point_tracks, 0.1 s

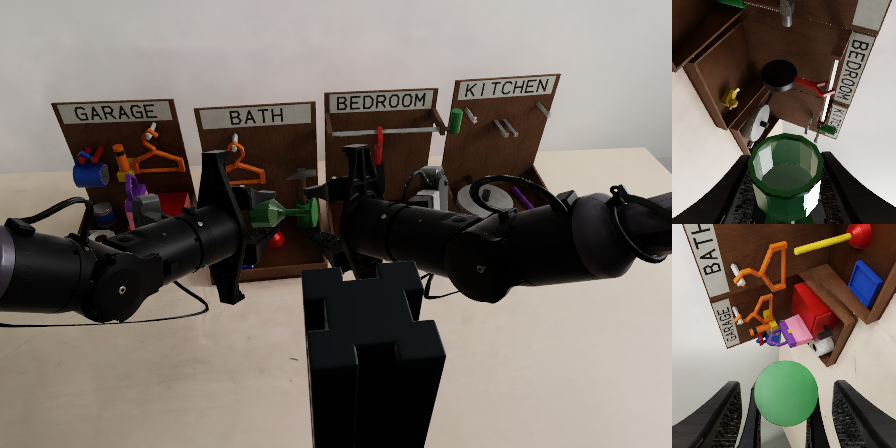R -19 -11 571, -66 -16 73, 7 96 28, 48. L -85 -13 589, 49 -26 83, -5 -96 -27, 35. Camera 579, 0 -76 -65
0: (398.5, 233.0, 0.483)
1: (316.7, 185.4, 0.562)
2: (321.7, 243.2, 0.581)
10: (188.2, 242.6, 0.490)
11: (261.5, 190.3, 0.582)
12: (265.6, 235.7, 0.597)

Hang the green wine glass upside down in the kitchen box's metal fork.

0: (391.2, 230.0, 0.492)
1: (312.3, 182.3, 0.570)
2: (316.5, 239.9, 0.589)
10: (188.3, 242.8, 0.490)
11: (262.0, 195.7, 0.584)
12: (265.2, 231.0, 0.595)
